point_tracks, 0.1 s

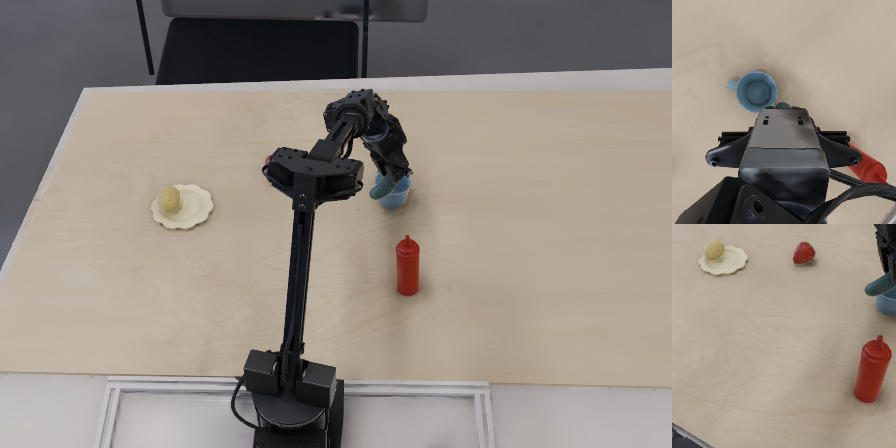R 85 -80 1457, 31 53 78, 63 50 -59, 18. Camera 1139, 0 -67 -74
0: (369.9, 121.4, 1.363)
1: (384.5, 164.9, 1.469)
2: (401.4, 176.8, 1.446)

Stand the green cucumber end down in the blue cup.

0: (366.0, 115.9, 1.364)
1: (391.4, 153.8, 1.468)
2: (401.7, 162.8, 1.452)
